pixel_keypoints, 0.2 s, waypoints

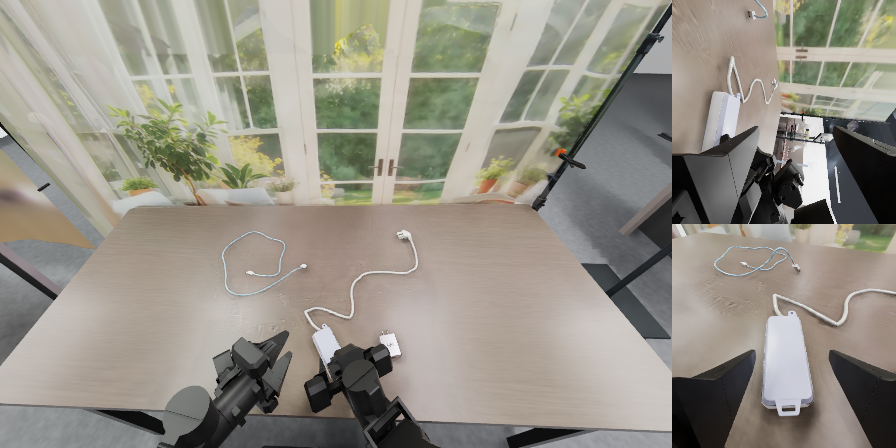R 4 304 613, -37 -17 91, 90 -29 31, 72. L -100 244 526, 58 -47 66, 2 -81 -59, 72. Camera 693, 1 -72 -70

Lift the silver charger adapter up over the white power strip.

R532756501491708506525685499 L400766500448665504452700497
